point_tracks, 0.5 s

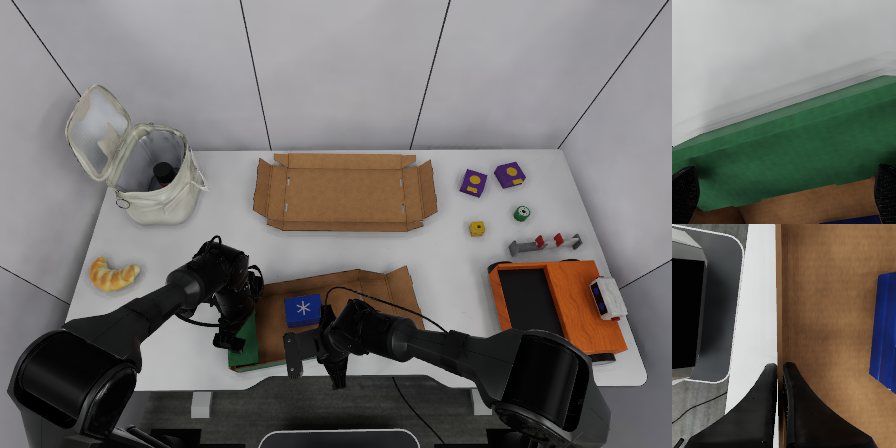R -26 249 783, -24 45 86, -18 -89 42, 3. L -181 194 797, -3 61 79, 16 -78 60, 98. Camera 856, 0 -49 -87
0: (337.9, 340.5, 0.680)
1: (323.5, 359.3, 0.778)
2: (321.6, 347.3, 0.788)
10: (233.0, 294.2, 0.701)
11: (252.1, 296.2, 0.832)
12: (234.2, 352.5, 0.761)

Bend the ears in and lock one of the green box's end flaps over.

0: (341.8, 347.9, 0.693)
1: (331.6, 368.2, 0.790)
2: (329.9, 357.7, 0.800)
10: (227.4, 298.0, 0.699)
11: (249.3, 305.1, 0.827)
12: (217.3, 357.0, 0.752)
